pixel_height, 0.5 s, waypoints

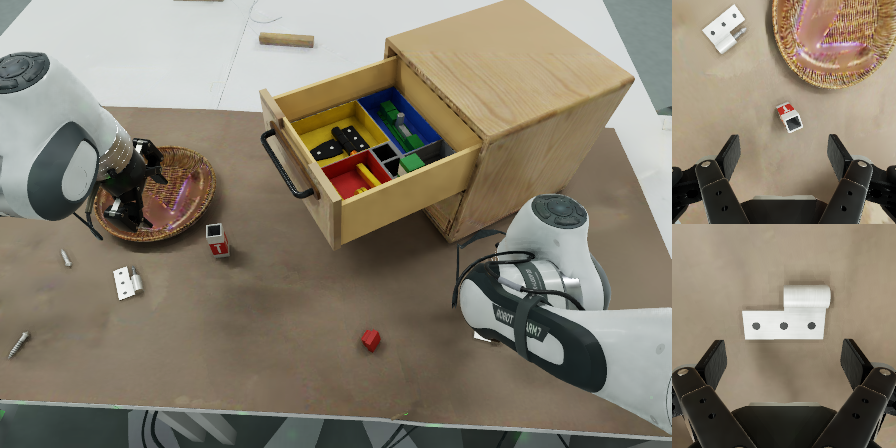R 293 815 358, 0 100 1, -27 1 -96, 87. L -320 628 483, 6 97 22, 18 -23 96, 81. Camera 862, 0 82 57, 100 0 0

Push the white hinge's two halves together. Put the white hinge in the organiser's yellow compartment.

R488313047500500500499 L110264082478441497506
